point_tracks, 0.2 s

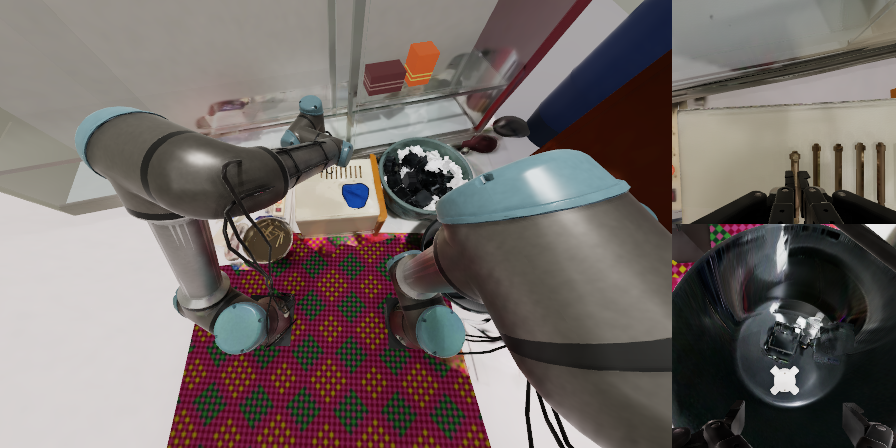R 587 105 658, 1 38 92, 10 -92 38, 87. L -70 -256 879, 3 39 92, 100 -4 -2, 7. Camera 747, -1 -38 -93
0: (536.9, 244.3, 0.547)
1: (507.2, 269.5, 0.638)
2: (499.9, 239.4, 0.679)
10: (317.9, 150.0, 0.769)
11: (323.9, 169.2, 0.879)
12: (318.3, 169.4, 0.879)

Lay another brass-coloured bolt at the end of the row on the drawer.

0: (537.0, 244.2, 0.547)
1: (507.3, 269.5, 0.638)
2: (500.0, 239.4, 0.679)
10: (318.4, 150.0, 0.773)
11: (323.6, 169.1, 0.884)
12: (319.3, 169.3, 0.884)
